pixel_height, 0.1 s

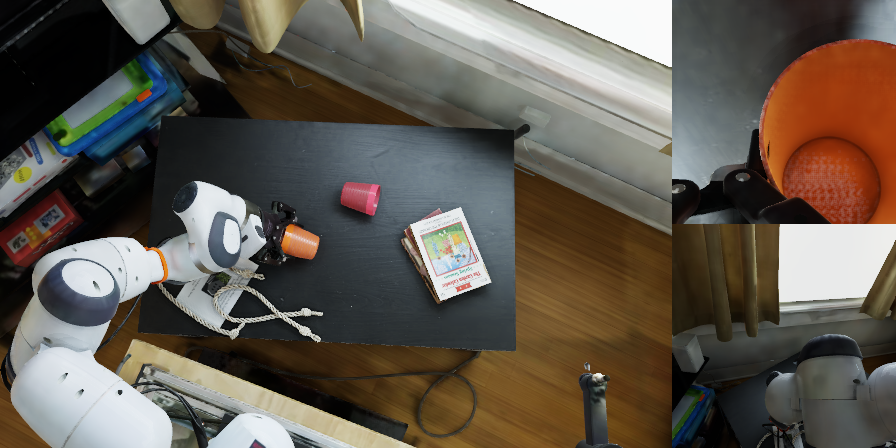R -118 1434 247, 56 82 -12, 27 -4 96, 73. Camera 1485, -1 98 20, 100 2 0

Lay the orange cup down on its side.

R301249034495501500460
